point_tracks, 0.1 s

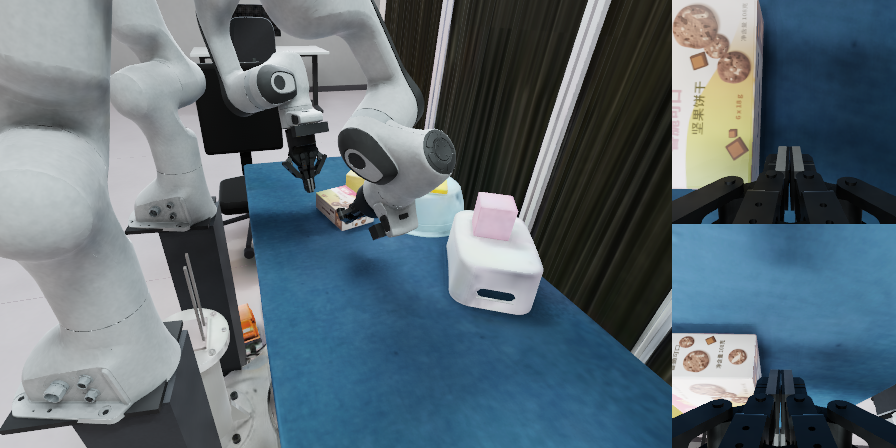R 32 -16 818, -38 28 88, -86 26 -45, 1. L -72 -105 970, 16 96 24, -86 26 -44, 1. Camera 501, 1 -85 -52
0: (374.6, 199.3, 0.712)
1: (353.8, 216.0, 0.823)
2: (346.0, 218.3, 0.813)
10: (301.3, 140.5, 0.941)
11: (305.9, 186.1, 0.965)
12: (312.9, 184.5, 0.975)

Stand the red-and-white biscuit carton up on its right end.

0: (378.1, 193.6, 0.727)
1: (357.1, 210.9, 0.837)
2: (349.9, 213.0, 0.828)
10: (305.5, 137.2, 0.956)
11: (310.1, 182.1, 0.981)
12: (316.5, 180.7, 0.990)
